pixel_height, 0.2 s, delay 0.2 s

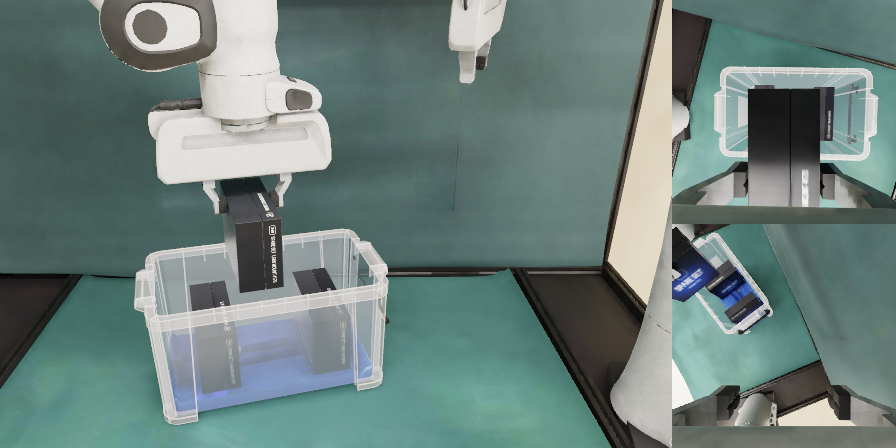R 188 153 834, 1 100 0, 37 -1 93, 78. L -106 282 674, 0 100 -1, 96 0 28, 53. Camera 563, 0 42 91, 100 0 0

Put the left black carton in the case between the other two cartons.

R474067411500500500500 L257194274502502500498
